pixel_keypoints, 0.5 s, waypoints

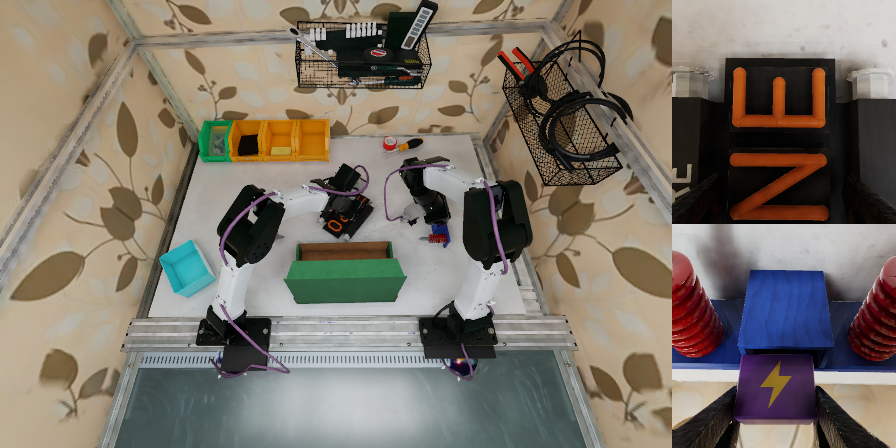R 331 -19 867, 58 40 71, -2 -87 50, 35. L 50 -59 954, 33 7 94, 79 52 -32, 62. Camera 840, -4 -48 -87

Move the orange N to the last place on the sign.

R592465509605501513602483507 L503467504525485502504464505
